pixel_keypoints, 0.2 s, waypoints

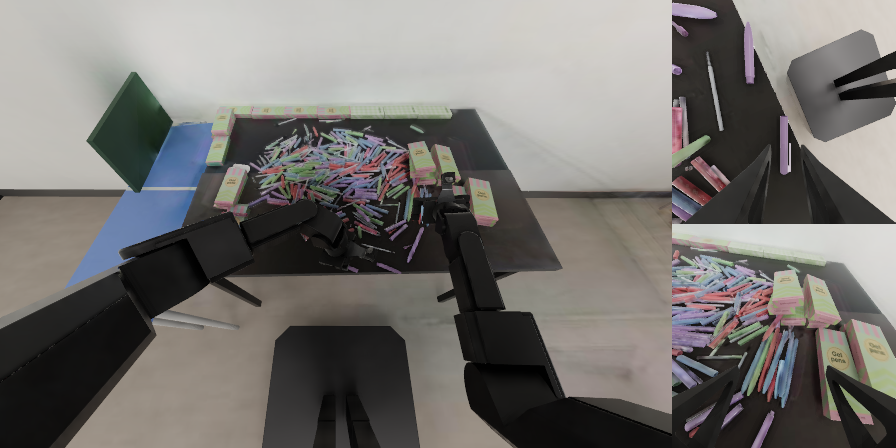R 294 -70 645, 10 -43 90, 99 -4 -13, 99. L 30 110 608, 31 59 75, -40 79 -46, 33. Base. Camera 626, 0 -50 -87

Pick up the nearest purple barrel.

R611489500576467500617464500 L498526511507573507515545513
